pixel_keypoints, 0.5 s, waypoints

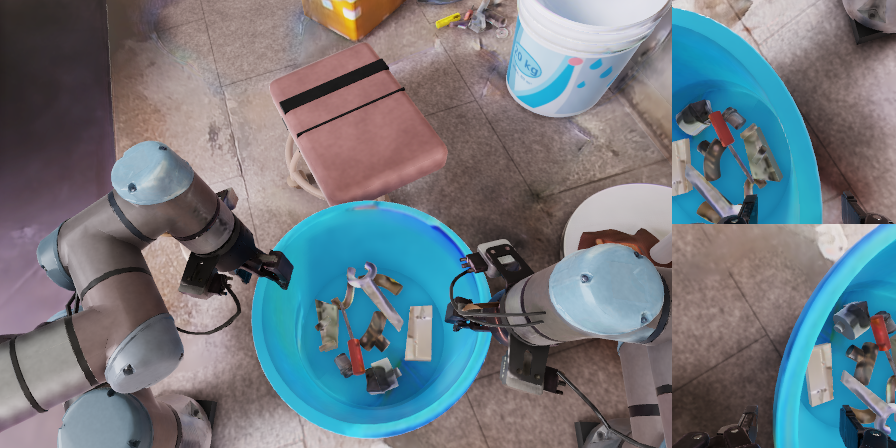R 217 158 675, -7 34 94, -96 -27 3, 68. L -116 92 750, 31 49 82, -91 -9 40, 69. Camera 874, -11 -46 -88

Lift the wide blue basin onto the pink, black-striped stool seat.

R672644539667671532610647532 L404545529417586523458595528
